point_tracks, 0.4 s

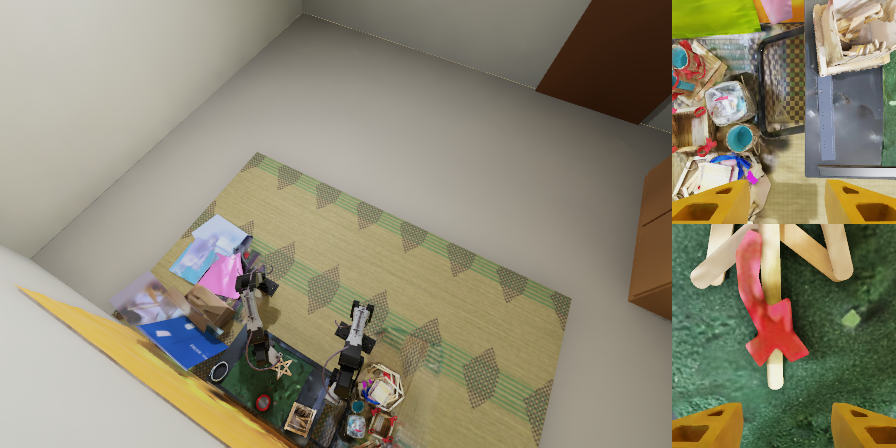R -352 648 1641, -3 62 78, -58 63 -52, 38. L 9 686 1340, -21 80 56, -88 -41 25, 32. Camera 1814, 0 -49 -87
0: (262.2, 345.3, 1.547)
1: (269.8, 348.5, 1.656)
2: (261.8, 358.1, 1.626)
10: (344.8, 375.8, 1.273)
11: (332.6, 388.3, 1.347)
12: (343.7, 395.1, 1.334)

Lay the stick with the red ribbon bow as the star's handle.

0: (266.3, 345.0, 1.476)
1: (278.4, 349.1, 1.580)
2: (268.7, 361.6, 1.545)
10: (344.8, 375.9, 1.273)
11: (332.5, 388.3, 1.347)
12: (343.7, 395.1, 1.334)
